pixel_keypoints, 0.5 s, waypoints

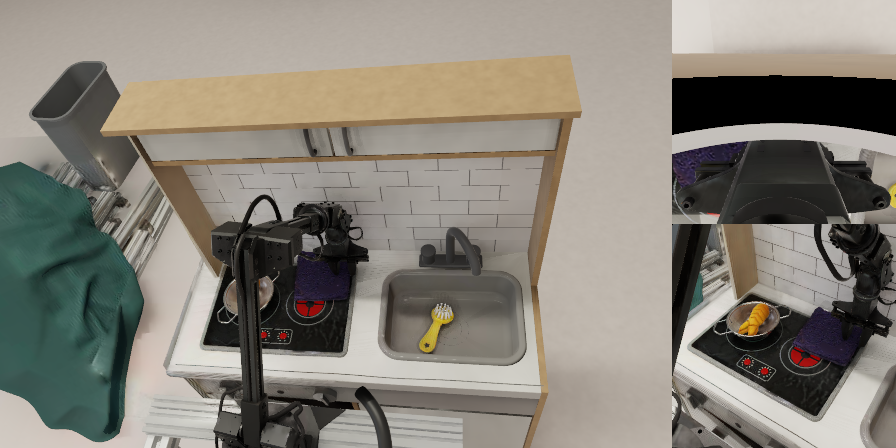R 17 81 1021, 17 61 77, 98 0 -21, 24. Camera 915, -17 -62 -77

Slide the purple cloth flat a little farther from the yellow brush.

R499489454494551459526552455
